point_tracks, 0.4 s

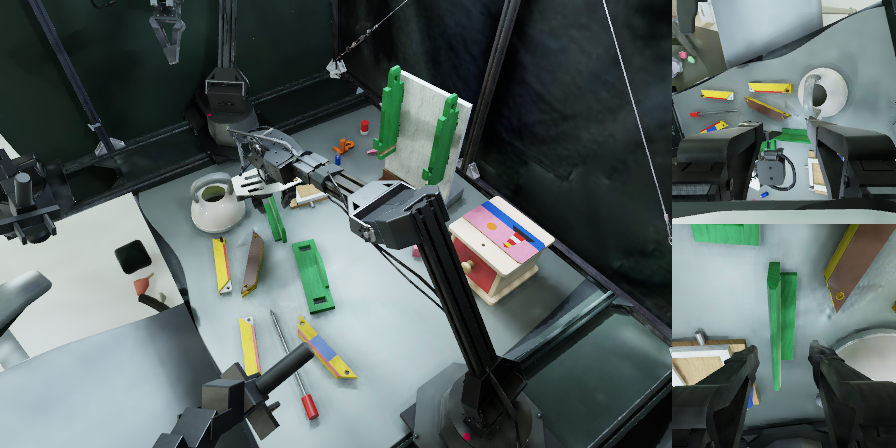R -137 -37 973, -9 45 89, -94 25 -22, 36. L -309 -313 836, -7 93 35, -23 -36 91, 34. Camera 794, -1 -65 -76
0: (271.6, 177.7, 0.866)
1: (286.1, 204.1, 0.979)
2: (261.1, 210.2, 0.967)
10: (168.2, -13.7, 0.794)
11: (173.4, 57.5, 0.860)
12: (170.3, 57.9, 0.811)

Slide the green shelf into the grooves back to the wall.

0: (273.4, 179.3, 0.874)
1: (288.2, 205.8, 0.987)
2: (263.7, 211.8, 0.975)
10: (165.5, -11.3, 0.791)
11: (171.0, 59.7, 0.858)
12: (167.0, 60.6, 0.809)
